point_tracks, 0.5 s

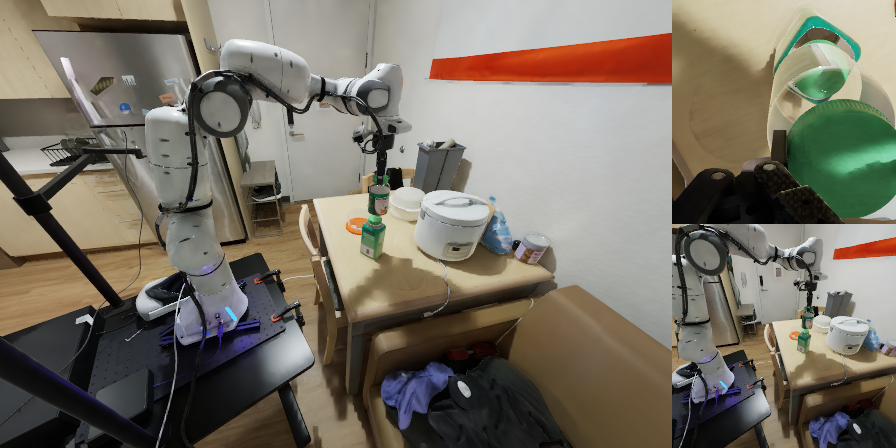R 163 -168 823, 2 83 56, 16 -55 82, 58. Camera 695, 0 -83 -56
0: (382.8, 146.0, 0.757)
1: (379.6, 183.2, 0.791)
2: (379.5, 175.1, 0.856)

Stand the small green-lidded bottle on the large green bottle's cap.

0: (383.2, 145.4, 0.758)
1: (379.6, 180.3, 0.810)
2: (379.4, 176.3, 0.841)
